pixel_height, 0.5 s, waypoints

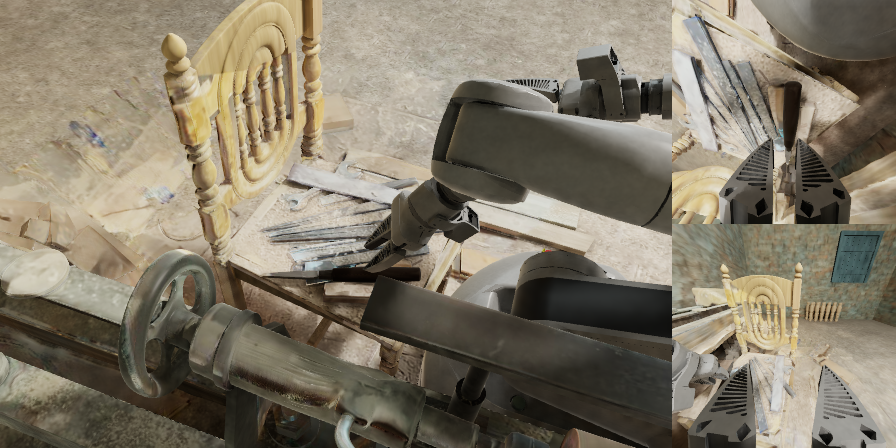R 291 694 860, -86 36 35, 37 -1 93, 119. L 69 894 670, -48 87 12, -6 10 -99, 41. Camera 981, 0 77 64, 100 0 0

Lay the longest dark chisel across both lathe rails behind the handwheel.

L373241111498498493493
